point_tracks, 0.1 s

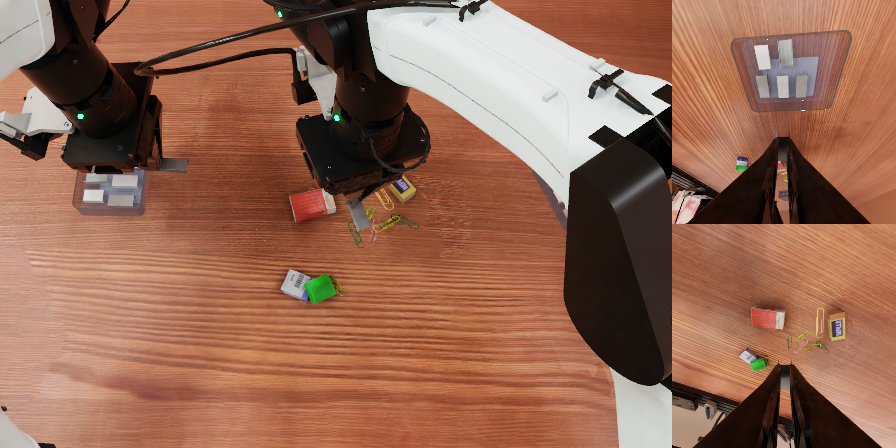R 16 -32 685, -8 49 87, 93 -28 25, 12. L -185 -66 711, 19 39 90, 9 -92 38, 12. Camera 701, 1 -38 -92
0: (368.0, 111.5, 0.581)
1: (337.7, 194.9, 0.681)
2: (368.2, 185.9, 0.689)
10: (89.0, 90.8, 0.603)
11: (152.5, 144.0, 0.717)
12: (146.6, 172.2, 0.706)

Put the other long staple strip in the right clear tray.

0: (377.2, 85.6, 0.586)
1: (339.7, 164.4, 0.689)
2: (365.3, 163.2, 0.694)
10: (88.9, 90.9, 0.603)
11: (151.9, 147.2, 0.716)
12: (147.4, 168.9, 0.707)
